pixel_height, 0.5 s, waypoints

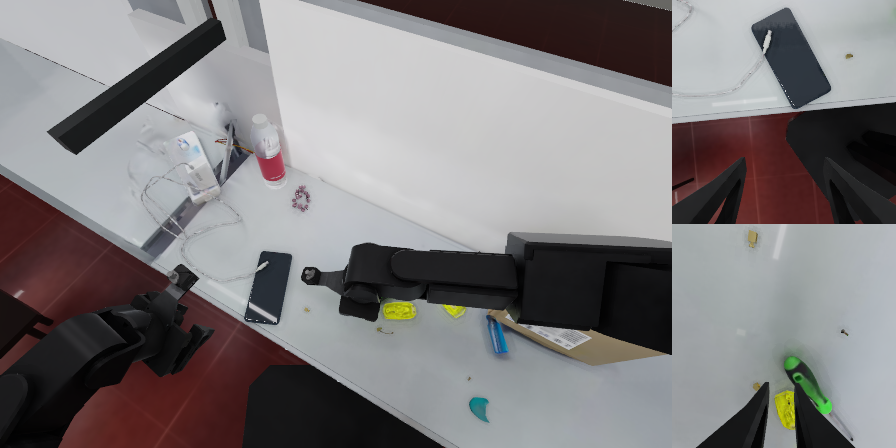R 50 585 159, 1 100 1, 21 -1 98, 19. L -230 510 101, 24 90 35, 83 1 -56, 61. Base. Camera 655, 1 87 49, 100 -1 0

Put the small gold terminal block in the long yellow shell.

R300302060499528504512 L194323145500500500499
